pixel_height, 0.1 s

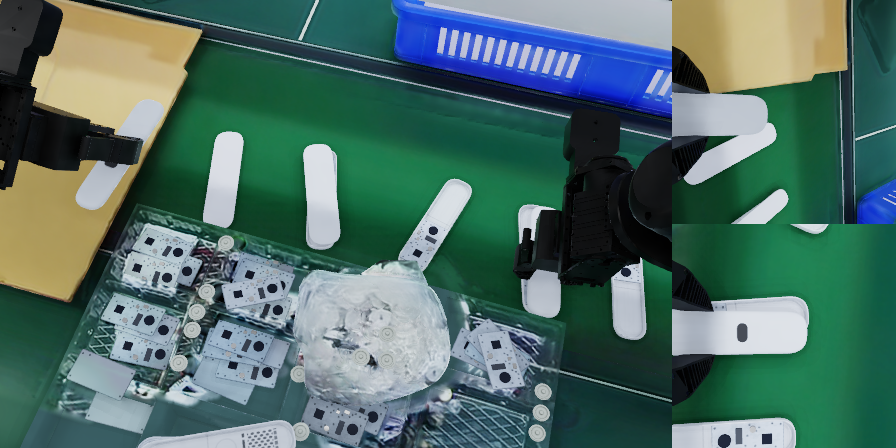R 251 765 404, 4 97 26, 99 0 -16, 36. L -249 660 513, 36 79 50, 89 -12 -45, 36. Camera 762, 0 85 52, 100 0 0

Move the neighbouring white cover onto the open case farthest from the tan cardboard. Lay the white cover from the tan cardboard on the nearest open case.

R548268004500500500490 L150141105503504493490
